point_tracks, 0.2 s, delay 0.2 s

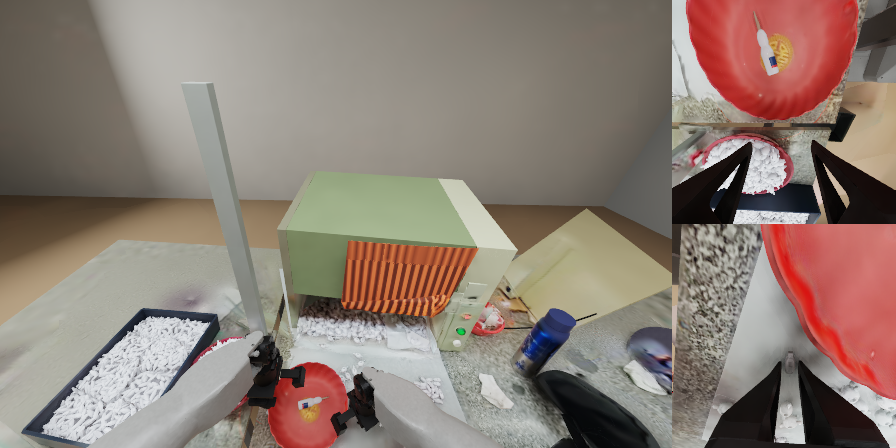R 83 601 733, -2 86 51, -48 -46 75, 20. L -188 474 672, -2 85 53, -2 53 -85, 70. Base. Camera 912, 2 -85 -53
0: (366.2, 399.8, 0.672)
1: (366.6, 425.4, 0.718)
2: (359.2, 411.4, 0.748)
10: (263.8, 368.8, 0.609)
11: (265.3, 410.1, 0.634)
12: (273.5, 374.2, 0.710)
base: (0.000, 0.000, 0.000)

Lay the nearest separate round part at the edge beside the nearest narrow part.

0: (366.7, 396.0, 0.656)
1: (366.7, 422.6, 0.702)
2: (359.1, 408.2, 0.733)
10: (263.7, 368.8, 0.609)
11: (265.2, 410.1, 0.634)
12: (273.5, 374.2, 0.710)
